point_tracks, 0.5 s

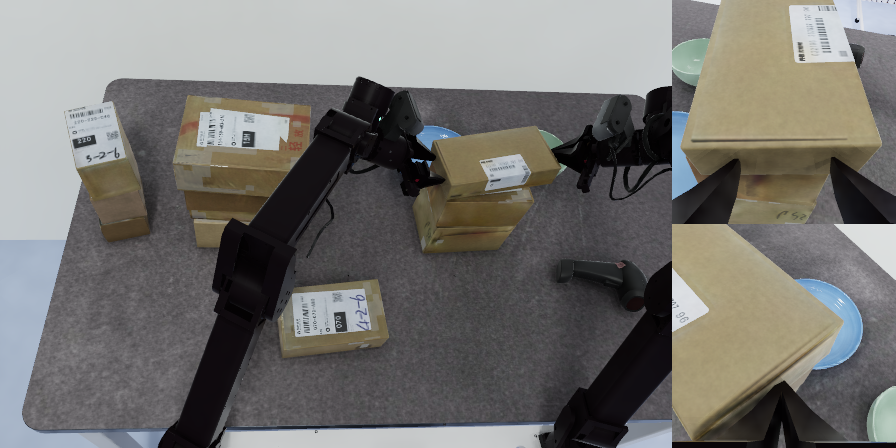R 382 -122 928, -69 -3 72, 50 -74 45, 0. L 169 -95 905, 82 22 52, 16 79 -59, 52. Camera 911, 11 -54 -84
0: (626.2, 149.4, 0.841)
1: (550.4, 158.6, 0.923)
2: (554.0, 150.8, 0.932)
10: (379.6, 147.9, 0.842)
11: (439.7, 184.3, 0.883)
12: (428.3, 153.9, 0.926)

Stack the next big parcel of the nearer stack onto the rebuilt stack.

0: (613.4, 159.9, 0.872)
1: (540.7, 169.7, 0.952)
2: (544.0, 162.6, 0.962)
10: (380.9, 151.2, 0.873)
11: (439.7, 185.8, 0.913)
12: (430.2, 155.3, 0.953)
